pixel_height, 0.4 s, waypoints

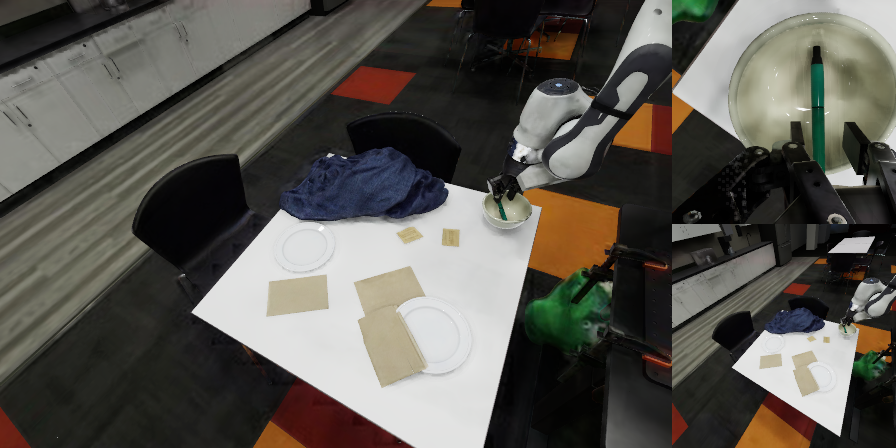R 395 710 676, -2 100 9, -98 -1 -20, 36. Camera 791, -9 75 66, 99 12 0

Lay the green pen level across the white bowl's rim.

R500203052501500499501
